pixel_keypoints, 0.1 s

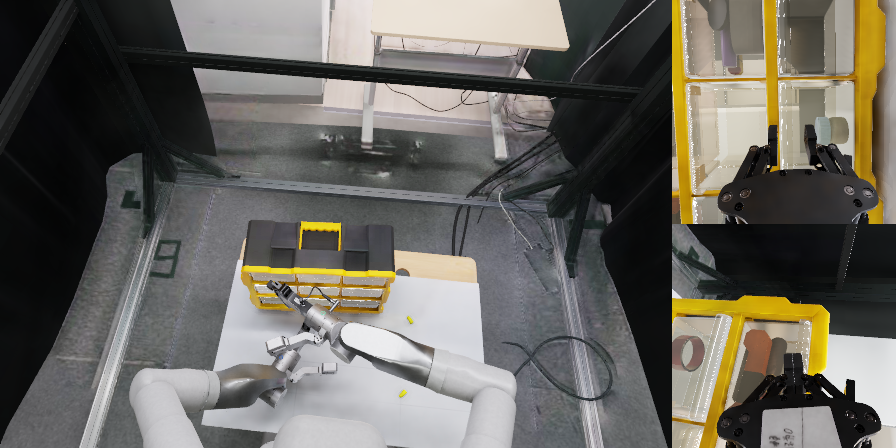R -164 157 1121, -78 -43 45, -14 -58 -80, 0. L -49 256 1286, 52 -74 43, -2 49 87, 24. Camera 1346, 2 -49 -87

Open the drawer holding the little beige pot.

R470639494436605494434600494 L460675505483626501483620507
